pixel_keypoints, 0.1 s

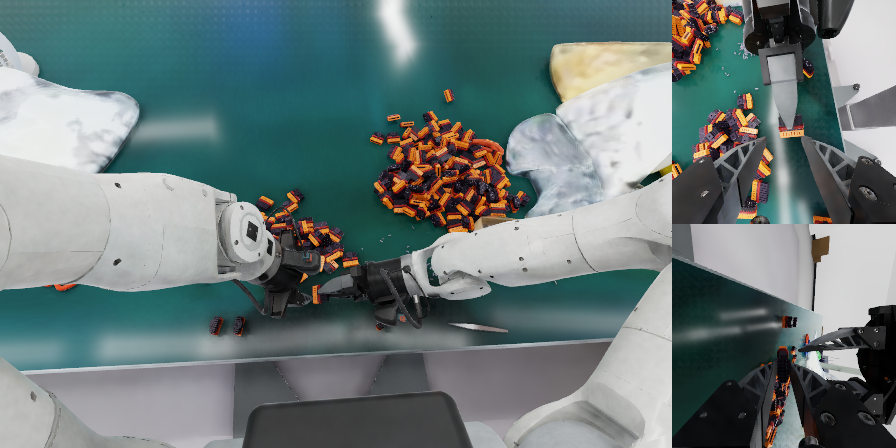R -18 126 652, -91 24 33, -40 -43 -81, 14. L -55 115 632, 39 41 83, -5 90 -42, 43. Camera 713, 0 -48 -88

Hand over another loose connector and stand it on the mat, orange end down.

R550579499494598496488594504 L434552508465607511470555508
